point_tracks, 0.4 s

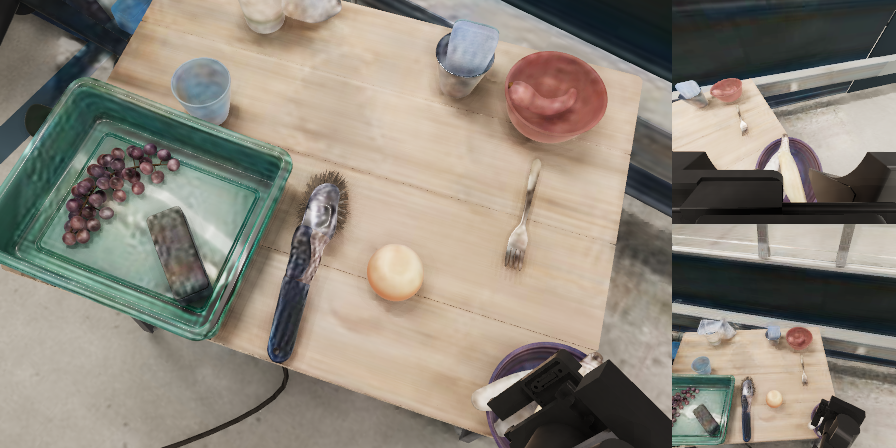R 224 186 572, 61 -33 72, 66 71 -24, 74. Camera 756, 0 -39 -92
0: (517.9, 496.1, 0.485)
1: (529.8, 377.7, 0.583)
2: (602.8, 453.6, 0.560)

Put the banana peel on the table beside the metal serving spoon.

0: (523.7, 488.7, 0.490)
1: (546.7, 383.9, 0.584)
2: (595.2, 433.2, 0.569)
